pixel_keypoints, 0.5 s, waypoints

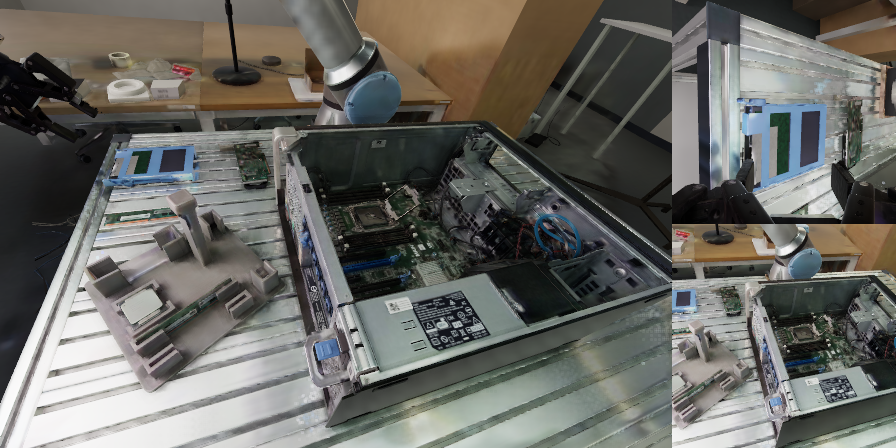R -476 -186 519, 54 42 73, 79 -55 -27, 66. Camera 415, 12 -68 -72

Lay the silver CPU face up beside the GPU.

R124311105186453159247411255
